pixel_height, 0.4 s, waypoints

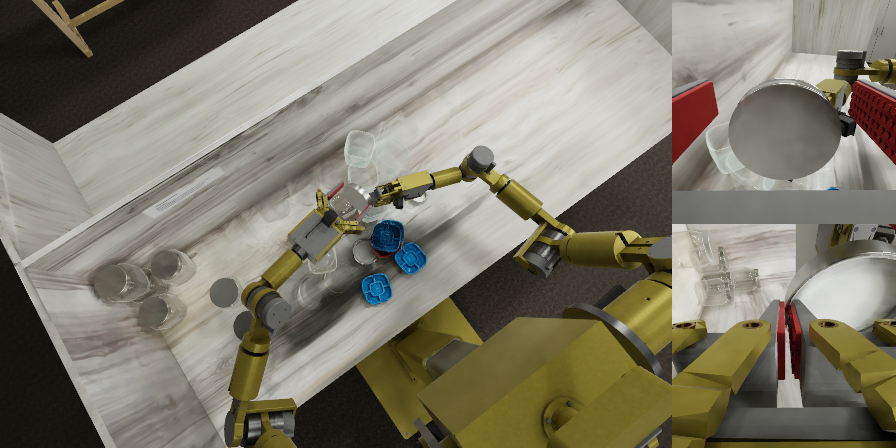R 64 1018 287, -93 -18 -31, 14 -98 15, 3. L 50 937 280, 66 20 73, 74 -1 -67, 82. Camera 1257, 0 98 22, 100 0 0

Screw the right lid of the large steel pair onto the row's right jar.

R360201237501500500497 L360194303500501500501
